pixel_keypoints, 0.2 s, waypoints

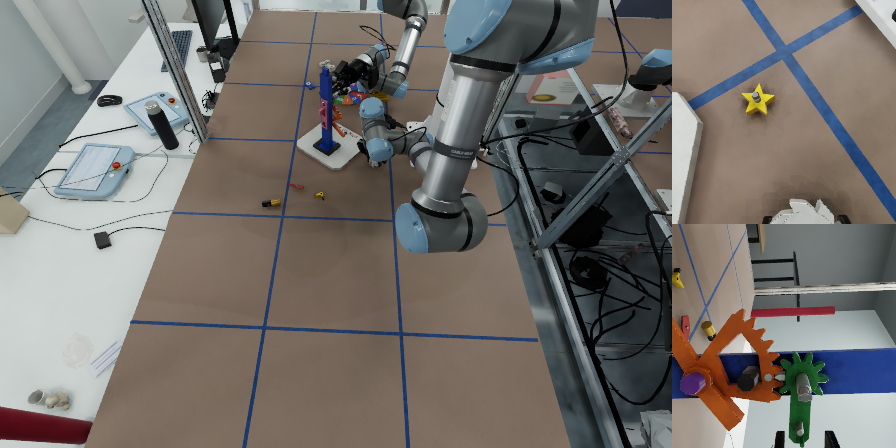R -19 -515 1298, -64 63 -44, -3 -59 -81, 31. L 155 -251 1364, 14 37 92, 83 47 -32, 46. Camera 1006, 0 -57 -82

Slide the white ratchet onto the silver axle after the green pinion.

R515273499496304503495282495 L537377494542406499536402490
